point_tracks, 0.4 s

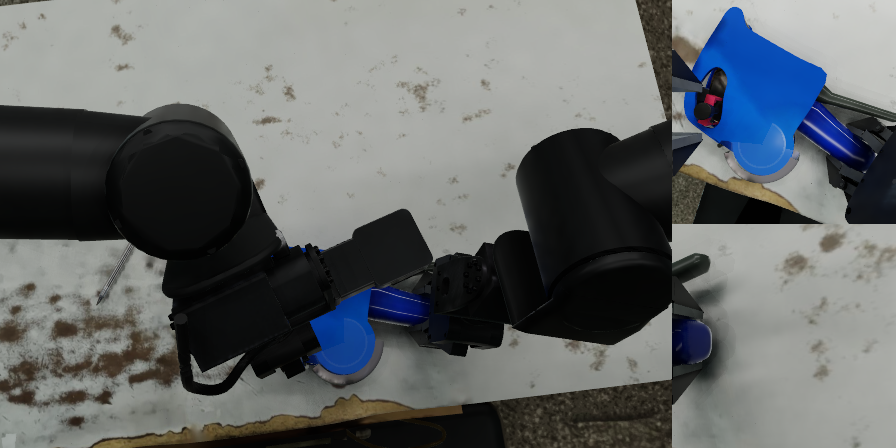R 95 93 734, -26 21 94, -10 96 -25, 31. L -51 97 644, 1 24 97, 43 88 -22, 31. Camera 758, 0 -25 -97
0: (477.9, 299.6, 0.621)
1: (427.8, 288.0, 0.741)
2: (424.2, 336.6, 0.728)
10: (267.3, 314.3, 0.528)
11: (292.1, 354.3, 0.639)
12: (269.2, 303.8, 0.650)

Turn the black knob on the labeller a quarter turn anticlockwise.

0: (477.8, 299.6, 0.621)
1: (426.7, 302.7, 0.737)
2: (425.3, 321.6, 0.732)
10: (267.0, 316.3, 0.549)
11: (291.0, 355.8, 0.660)
12: (268.5, 306.5, 0.671)
